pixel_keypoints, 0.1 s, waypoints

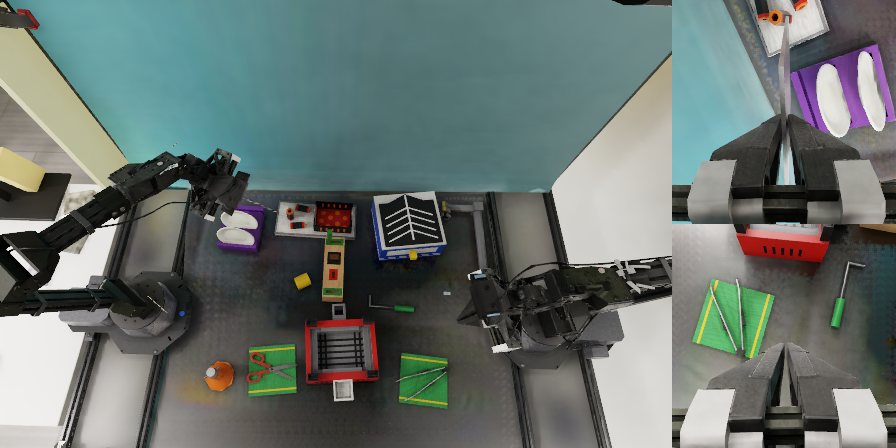R 255 195 823, -57 45 69, -17 -88 44, 0. L -235 -70 951, 35 20 91, -40 92 -4, 3. Camera 1034, 1 -44 -90

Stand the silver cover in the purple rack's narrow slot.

R676615500627650500624636500 L379401530395443526397434531
